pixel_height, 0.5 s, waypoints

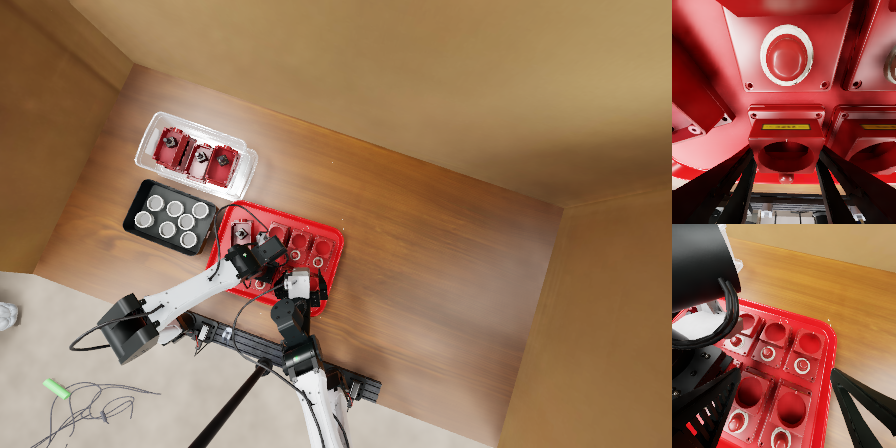R -99 813 -55, -2 66 75, 100 0 3, 92. L -236 912 -50, -5 99 -14, 95 1 -31, 56. Camera 944, 0 99 11, 100 0 0

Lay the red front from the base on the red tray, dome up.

R302273134501500500501 L264271031499499500518
